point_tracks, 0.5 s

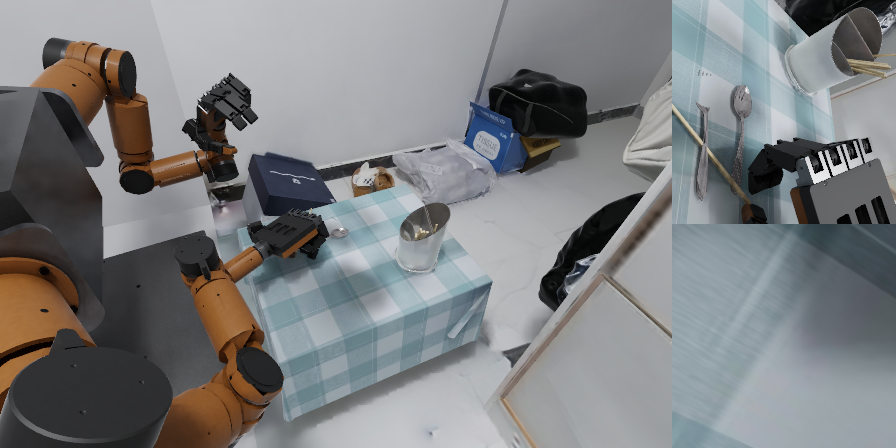R -99 79 1047, 16 69 71, -96 28 -6, 25, tips -95 -81 142, -88 -102 141, -63 -119 143, -37 -90 43, -19 -109 35. L -246 -215 923, 60 79 -10, 65 -55 -53, 84, tips -95 67 155, -127 154 153, -103 174 151, -37 90 43, -19 109 35. Camera 794, 0 -72 -70
0: (291.5, 222.6, 0.962)
1: (309.1, 249.4, 1.048)
2: (294.0, 253.9, 1.045)
3: (-0.095, -0.081, 0.142)
4: (-0.088, -0.102, 0.141)
5: (-0.063, -0.119, 0.143)
6: (-0.037, -0.090, 0.043)
7: (-0.019, -0.109, 0.035)
10: (211.6, 102.9, 0.934)
11: (249.4, 124.6, 0.895)
12: (228.5, 152.5, 0.950)
13: (-0.095, 0.067, 0.155)
14: (-0.127, 0.154, 0.153)
15: (-0.103, 0.174, 0.151)
16: (-0.037, 0.090, 0.043)
17: (-0.019, 0.109, 0.035)

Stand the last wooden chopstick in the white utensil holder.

0: (299.4, 223.0, 0.961)
1: (316.4, 250.2, 1.046)
2: (301.3, 254.3, 1.044)
3: (-0.095, -0.081, 0.141)
6: (-0.037, -0.090, 0.042)
10: (211.6, 102.9, 0.934)
11: (249.3, 124.7, 0.895)
12: (228.6, 152.5, 0.950)
13: (-0.095, 0.068, 0.154)
14: (-0.127, 0.154, 0.152)
15: (-0.104, 0.175, 0.151)
